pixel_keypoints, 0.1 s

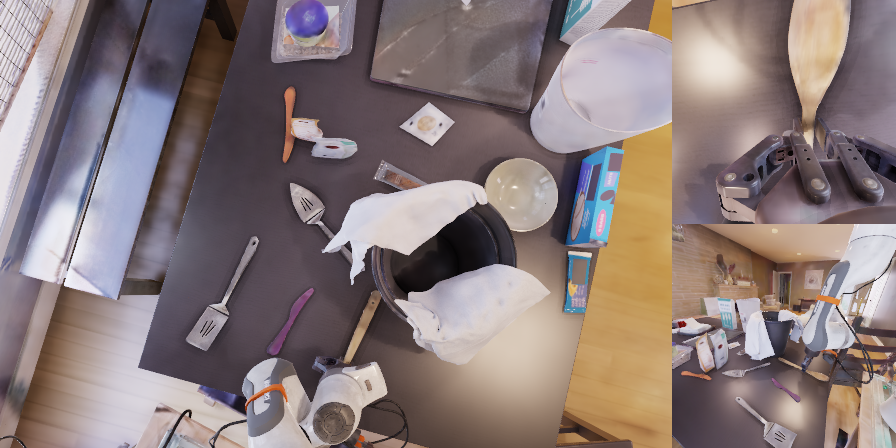R 21 313 1373, 8 -5 100, -91 -41 5, 22. Camera 1431, 0 -11 -99

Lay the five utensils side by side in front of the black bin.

R508722512516702512506695511
